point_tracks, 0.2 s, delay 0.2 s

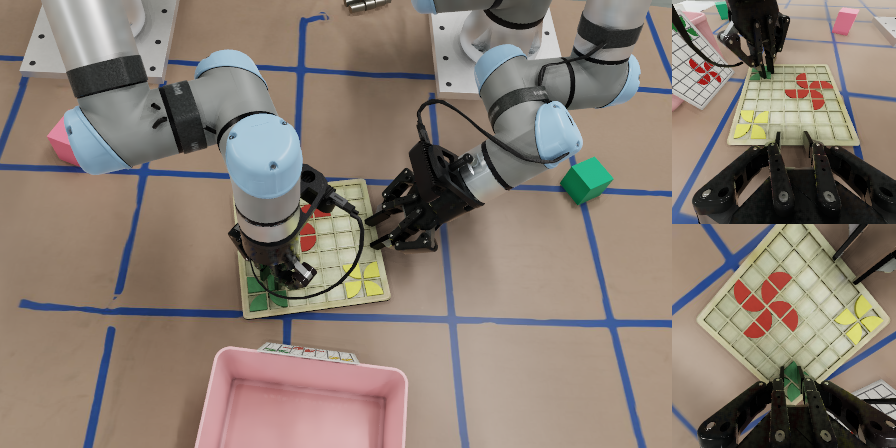R -92 78 868, -7 49 87, 82 53 -24, 23. L 62 13 919, -74 43 52, -16 -86 48, 39. Camera 817, 7 -50 -87
0: (271.2, 238.6, 0.764)
1: (262.0, 269.0, 0.873)
2: (285.3, 285.1, 0.863)
10: (440.1, 197.7, 0.857)
11: (372.3, 216.2, 0.933)
12: (379.7, 249.1, 0.905)

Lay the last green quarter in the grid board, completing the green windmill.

0: (266.0, 235.4, 0.766)
1: (253.5, 263.4, 0.877)
2: (284.7, 285.0, 0.864)
10: (440.1, 197.6, 0.857)
11: (372.3, 216.2, 0.933)
12: (379.6, 248.9, 0.905)
